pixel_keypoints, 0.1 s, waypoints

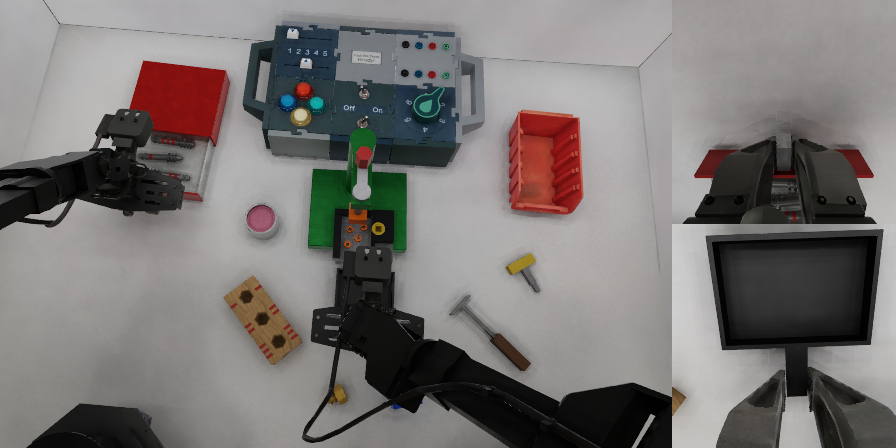R 41 162 731, 1 19 98, 100 8 -2, 13. L -302 -35 790, 0 15 99, -99 -13 2, 12. Camera 774, 1 -29 -96

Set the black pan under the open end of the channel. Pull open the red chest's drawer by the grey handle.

R525660501515656501528658502 L284451498311474498323476498
